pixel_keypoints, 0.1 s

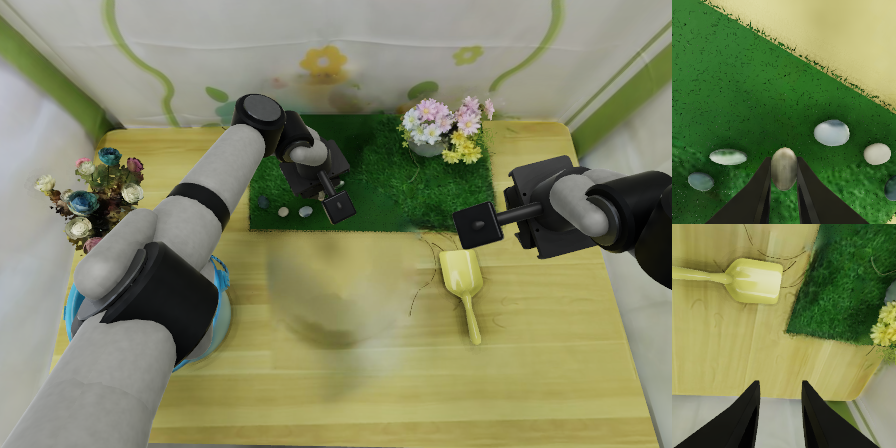R 235 -3 515, 1 18 98, -25 -95 18, 26. L -31 -60 740, 5 40 91, -89 44 -14, 16. Camera 731, -2 -33 -95

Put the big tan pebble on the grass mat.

R735462500687520501677474499 L480406516479465513493455512
